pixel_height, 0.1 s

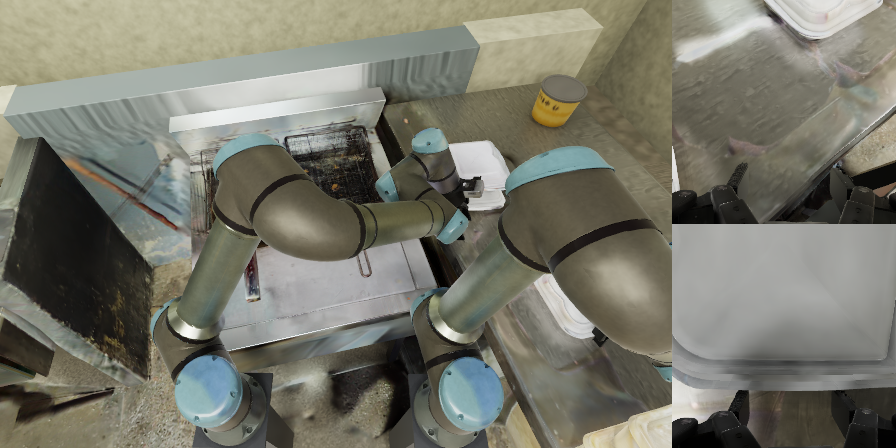R 663 943 305, 5 99 -16, 96 0 28, 69. L 343 891 597, 45 87 -21, -40 -1 -92, 69. Camera 982, -1 82 57, 100 1 0

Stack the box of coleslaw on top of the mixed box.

R610331038501492500501 L463228091500500500500
